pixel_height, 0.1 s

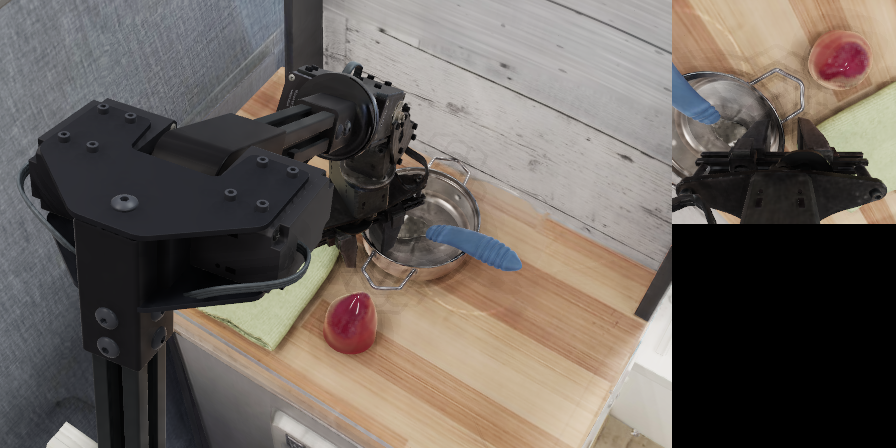R 21 593 393, 1 100 0, -90 1 -44, 22. Camera 612, 0 82 57, 100 0 0

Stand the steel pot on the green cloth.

R363243019500500500483
